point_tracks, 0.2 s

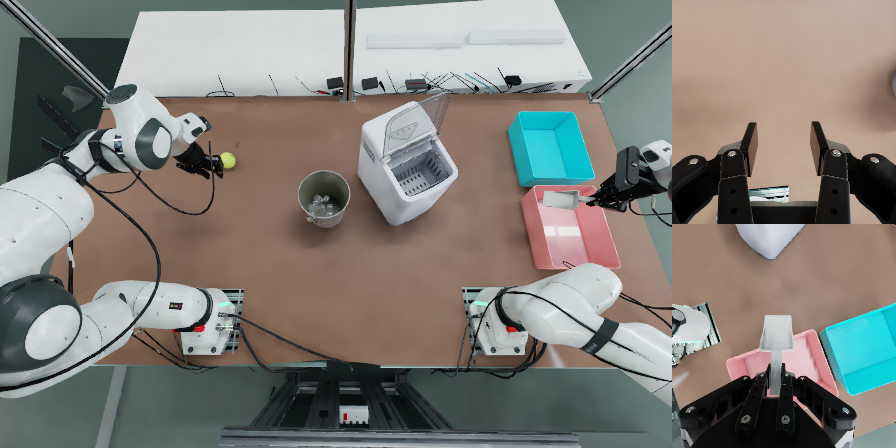R 809 -73 856, -15 27 95, 37 -88 31, 19. L -405 -162 899, 14 32 94, 99 -4 -13, 45. Camera 1066, -1 -32 -95
0: (638.4, 185.1, 0.742)
1: (591.9, 206.0, 0.850)
2: (592.8, 195.6, 0.861)
10: (190.7, 154.8, 0.787)
11: (223.1, 174.5, 0.895)
12: (204.8, 175.8, 0.903)

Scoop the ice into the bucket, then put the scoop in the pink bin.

0: (636.9, 186.3, 0.764)
1: (590.1, 202.7, 0.875)
2: (590.5, 197.2, 0.881)
10: (190.7, 154.8, 0.787)
11: (222.9, 174.5, 0.895)
12: (204.9, 175.7, 0.903)
